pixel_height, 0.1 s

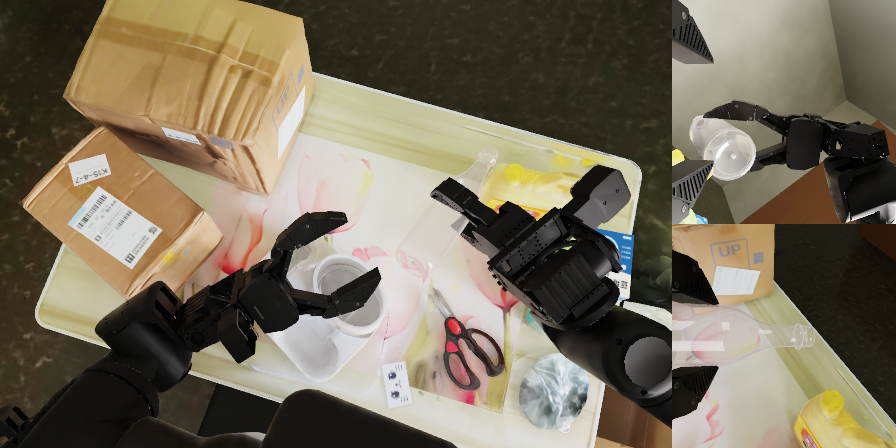R 159 800 222, -33 79 52, 56 61 -56, 56. L 39 770 164, 87 -22 44, 49 55 -68, 88. Camera 1055, 0 97 24, 100 0 0

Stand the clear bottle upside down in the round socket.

R438189276502518517459 L365244284500500500501
